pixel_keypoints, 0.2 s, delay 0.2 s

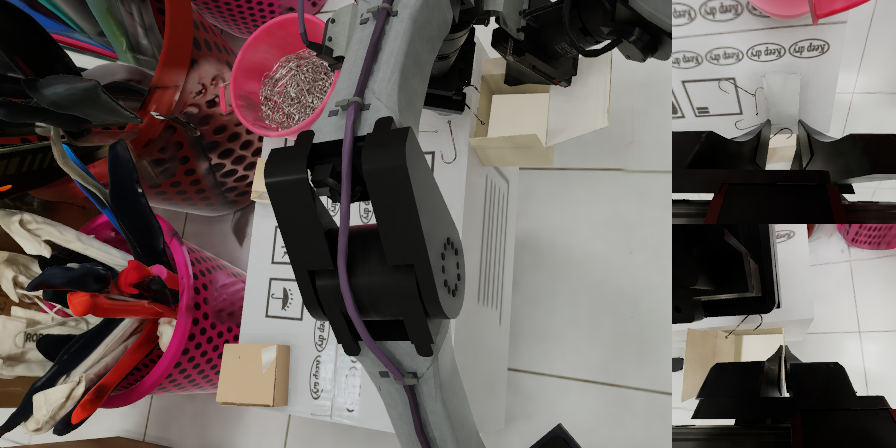R 208 -176 773, -52 13 84, 19 -94 26, 2. L 124 -154 756, -4 16 99, 15 -97 16, 42. Camera 697, -46 -21 -86

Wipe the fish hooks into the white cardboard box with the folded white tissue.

R760223499672288499673269498 L641247478623307476621330484
